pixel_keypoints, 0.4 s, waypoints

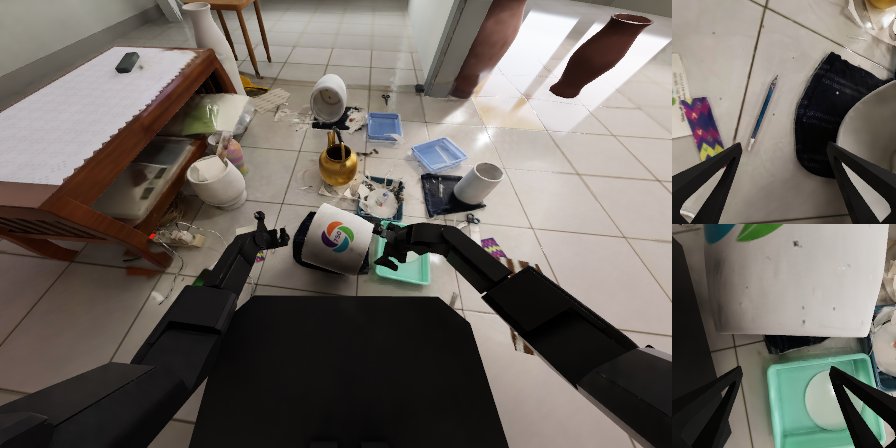R 152 86 642, -48 30 83, 32 -82 48, 99. L -237 64 752, 20 6 98, 96 -21 -19, 97. Base. Camera 772, 0 -50 -86

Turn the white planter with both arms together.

R572526500540563496548513503 L426524451459511458431534459 B500500500
